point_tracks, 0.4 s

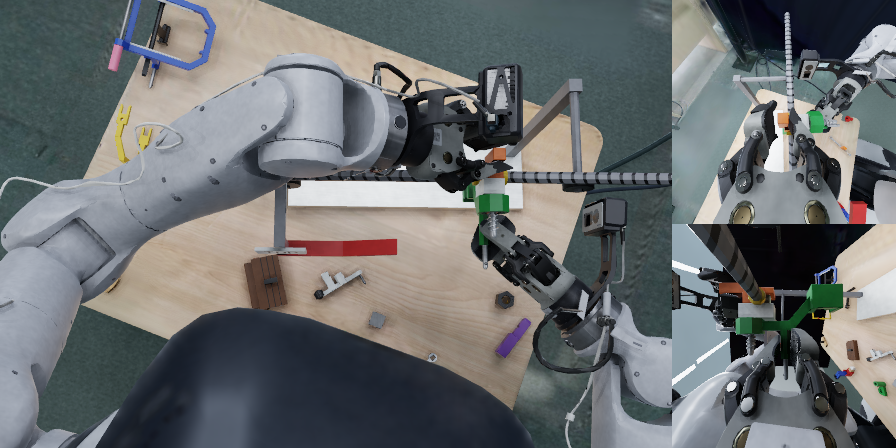R 181 5 791, -73 -68 10, 2 12 99, 14. L 180 -75 727, 86 9 49, -1 99 -15, 15. Camera 1092, 0 -16 -99
0: (562.6, 296.8, 0.779)
1: (489.3, 226.1, 0.775)
2: (483.6, 229.4, 0.808)
10: (411.3, 140.1, 0.668)
11: (499.7, 171.6, 0.724)
12: (499.0, 141.1, 0.729)

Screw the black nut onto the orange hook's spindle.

0: (563.6, 296.0, 0.779)
1: (491.4, 224.8, 0.769)
2: (483.8, 229.2, 0.814)
10: (411.6, 139.9, 0.668)
11: (499.7, 165.1, 0.725)
12: (499.3, 147.4, 0.728)
